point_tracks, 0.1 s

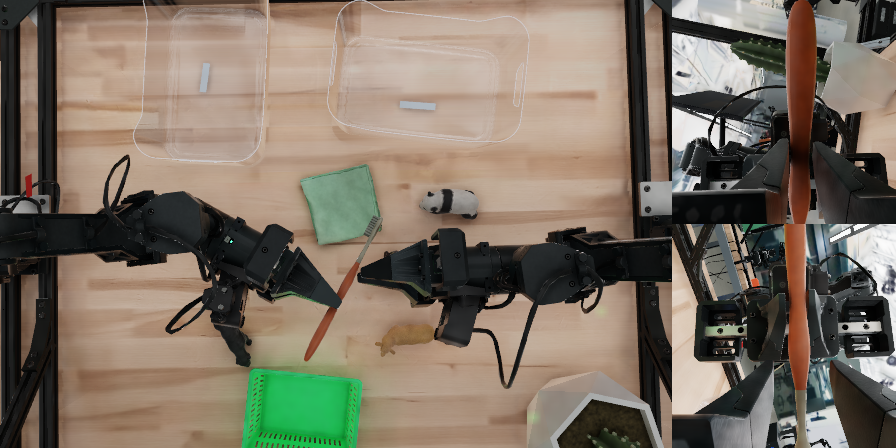R 38 56 666, -100 3 -6, 5 -26 -96, 29. L -6 84 657, 88 48 -7, -6 24 97, 12. Camera 870, -1 -4 -100
0: (472.8, 269.4, 0.674)
1: (366.8, 277.1, 0.689)
2: (371.5, 269.3, 0.642)
10: (238.5, 247.2, 0.665)
11: (330.4, 300.2, 0.673)
12: (331.7, 296.7, 0.641)

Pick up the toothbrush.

0: (458.3, 270.1, 0.673)
1: (352.8, 278.3, 0.685)
2: (356.4, 271.6, 0.643)
10: (238.5, 247.1, 0.666)
11: (330.6, 299.4, 0.667)
12: (331.4, 297.3, 0.648)
